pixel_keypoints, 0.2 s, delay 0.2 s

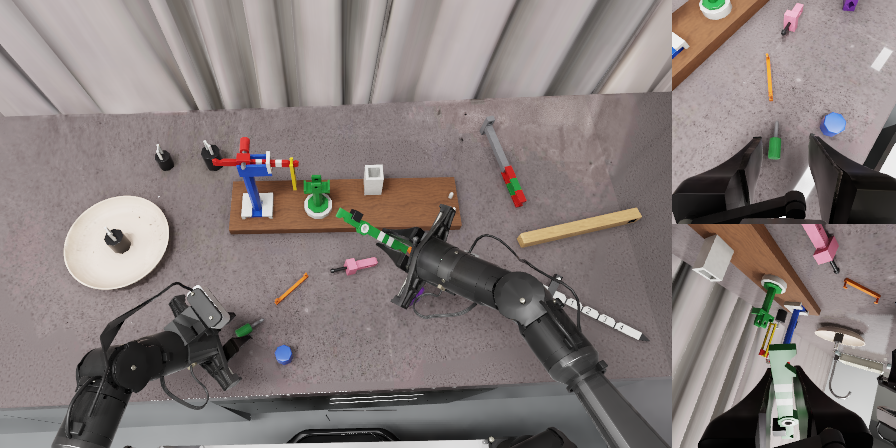R 81 27 733, -68 -30 67, -47 88 -8, 16. L -164 174 767, 45 -1 89, 62 72 -31, 39. Camera 852, 0 -45 -89

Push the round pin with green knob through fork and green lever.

R617568500555518499549534501 L342692522402689526382642522
